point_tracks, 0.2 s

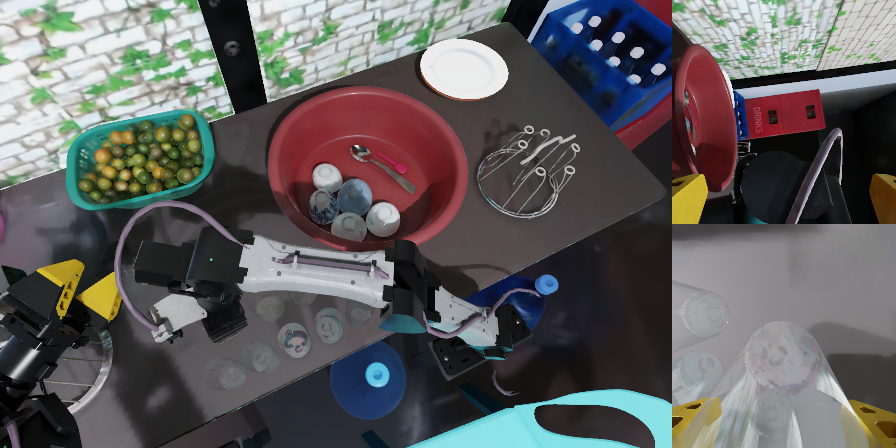R -216 156 652, -29 51 81, -54 -79 30, 61. L -317 68 481, 51 -81 28, 5 -30 -95, 84. Camera 808, 0 -41 -91
0: (216.3, 286.8, 0.555)
1: (224.8, 331.9, 0.640)
2: (204.6, 292.8, 0.664)
10: (25.8, 360.3, 0.448)
11: (68.7, 268.9, 0.432)
12: (114.8, 282.0, 0.531)

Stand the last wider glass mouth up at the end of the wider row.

0: (216.3, 289.4, 0.585)
1: (231.8, 327.4, 0.676)
2: (213.1, 296.9, 0.698)
10: (28.6, 359.5, 0.453)
11: (71.7, 269.1, 0.438)
12: (117.7, 283.3, 0.537)
